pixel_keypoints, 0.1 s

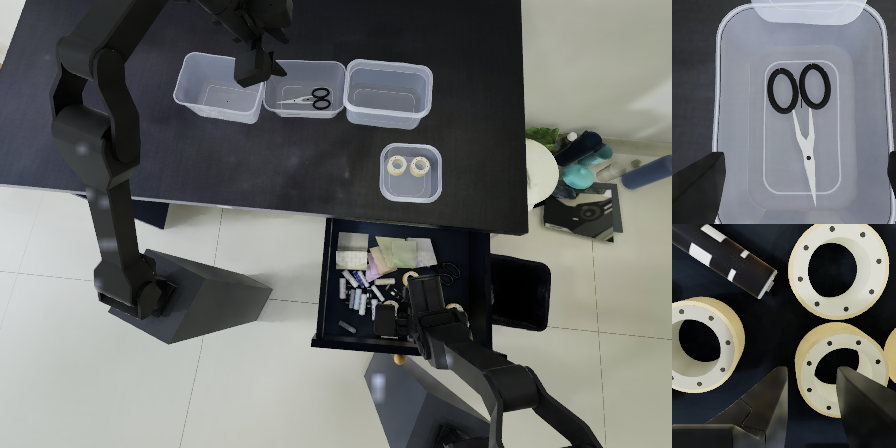R 175 212 761, 2 9 100, 100 8 -3, 19. L -100 -310 614, 48 16 86, -3 99 -16, 63. Camera 675, 0 -22 -98

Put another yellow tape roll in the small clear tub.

R588654514569637511582638512 L398180500445282500447217501
